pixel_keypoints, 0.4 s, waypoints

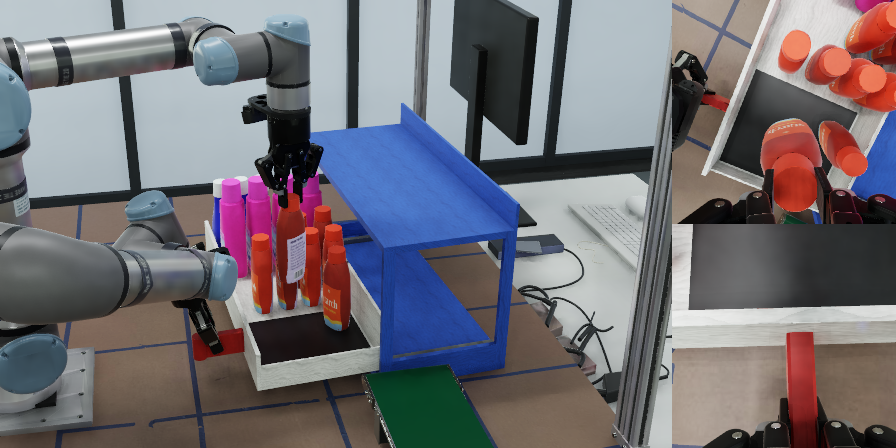R -224 224 1707, 30 82 48, 27 41 -87, 18. L -82 -46 1648, 0 90 43, 76 -27 59, 32. Camera 1005, 0 -90 -43

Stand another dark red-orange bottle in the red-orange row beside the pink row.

R356601499380672495382680504 L429285549433374544429379552
